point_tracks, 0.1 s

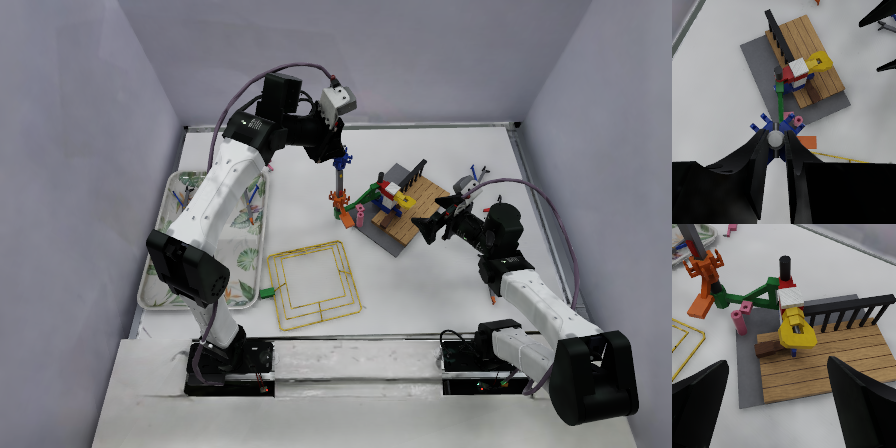R 223 -34 907, -65 -57 51, 76 -57 32, 82. L 9 -168 819, 78 -9 62, 43 79 -44, 13. Camera 959, 0 -50 -87
0: (468.8, 239.2, 0.846)
1: (413.3, 221.9, 0.890)
2: (441.9, 198.5, 0.924)
10: (293.3, 144.9, 0.745)
11: (343.4, 152.8, 0.812)
12: (336.7, 142.1, 0.827)

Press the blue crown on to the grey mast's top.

0: (468.8, 239.3, 0.846)
1: (413.2, 222.1, 0.890)
2: (442.0, 198.5, 0.924)
10: (293.2, 146.7, 0.754)
11: (341.5, 152.5, 0.823)
12: (337.6, 146.2, 0.832)
